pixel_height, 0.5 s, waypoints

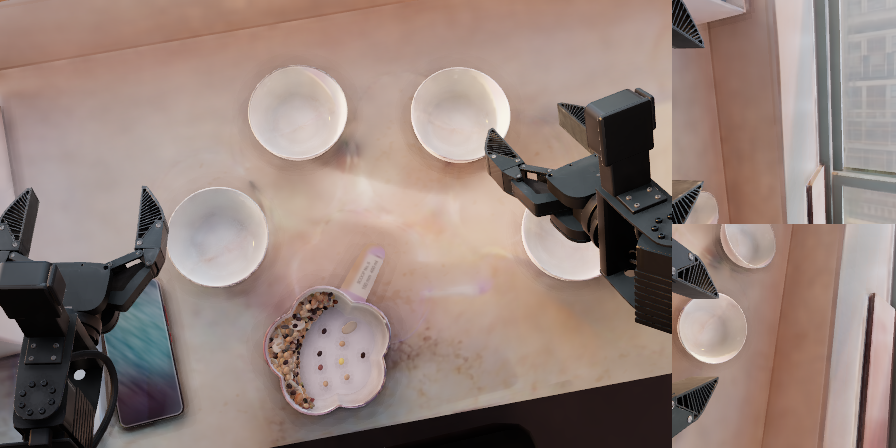R 198 801 284, -28 64 71, 93 1 36, 72. L -241 799 227, -2 31 95, 100 0 2, 108. Camera 998, 0 98 22, 100 0 0

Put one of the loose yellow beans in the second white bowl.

R455240160455480478438 L043183212500499502500
